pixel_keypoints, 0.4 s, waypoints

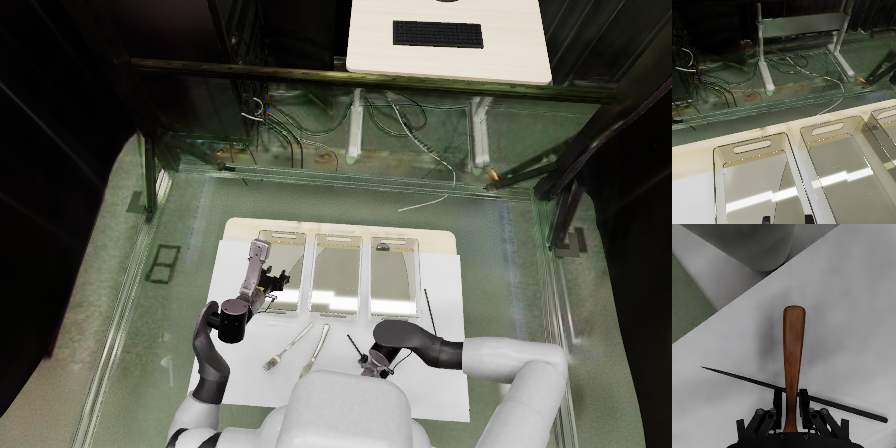R 97 420 1182, -10 55 83, -79 -56 27, 16. L -166 133 1144, 24 -32 92, 95 26 -16, 33. Camera 1292, 1 -46 -89

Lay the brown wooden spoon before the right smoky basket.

R558699509555720510548717504 L424631519450625521437613523
